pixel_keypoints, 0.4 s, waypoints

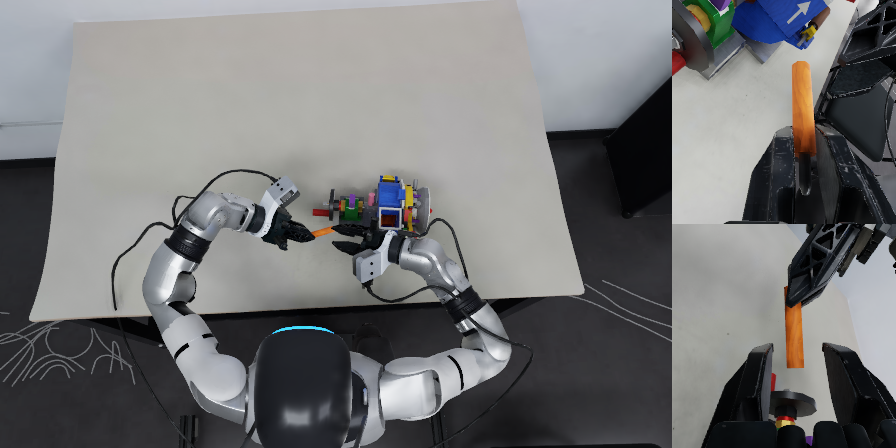R 3 24 931, -90 -19 40, -4 -86 -51, 29. L -53 21 937, 77 26 58, 43 46 -78, 11. Camera 1051, -1 -34 -94

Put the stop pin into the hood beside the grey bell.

R544530517488531518486495515 L418492500475520505471513495
